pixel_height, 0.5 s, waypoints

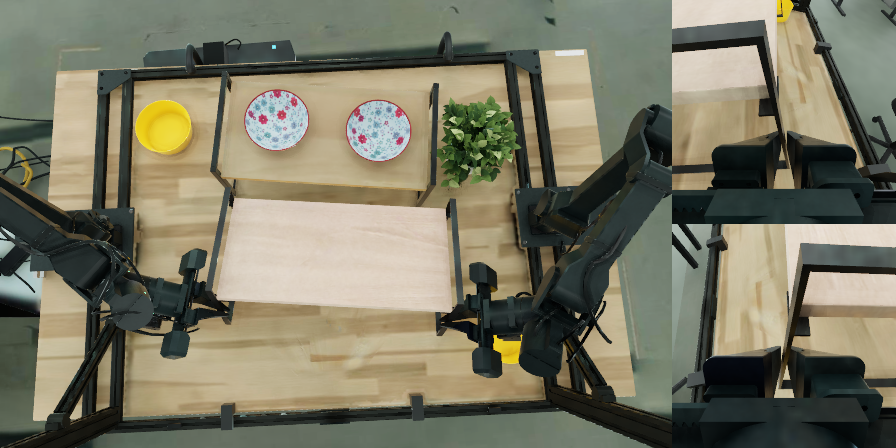R 189 885 -4, -77 63 -9, 8 24 97, 4. L -211 893 15, 79 58 -20, -8 -23 -97, 4. Camera 1029, -1 98 19, 100 1 0

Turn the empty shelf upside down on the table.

R453317201459507519496 L214309196456493488496
